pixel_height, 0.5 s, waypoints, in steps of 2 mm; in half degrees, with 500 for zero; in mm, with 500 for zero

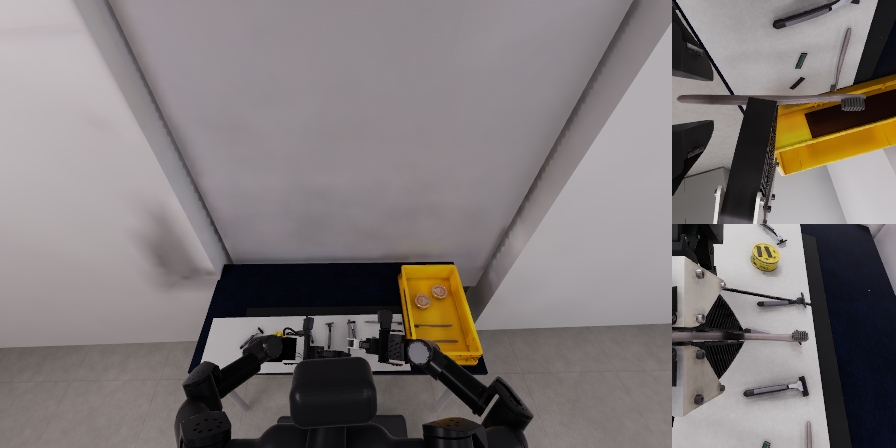R 15 1244 505, -49 78 40, 87 48 12, 9. L -6 1260 460, 87 49 12, 50 -82 -28, 36. Camera 1398, -3 73 69, 100 4 0

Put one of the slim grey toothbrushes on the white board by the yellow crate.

R351343077500500500491 L348356066500500500464
